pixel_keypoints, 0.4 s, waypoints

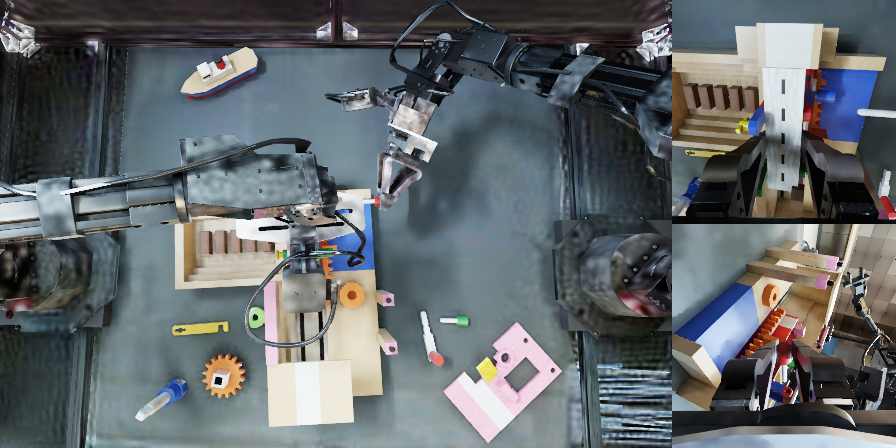R 72 -41 575, -40 88 27, 0 30 -95, 13. L -52 5 566, -11 21 97, 99 -6 13, 28. Camera 699, 0 -12 -99

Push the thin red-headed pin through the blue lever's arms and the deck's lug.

R582344496544458486546463508 L468473500471505497458506503
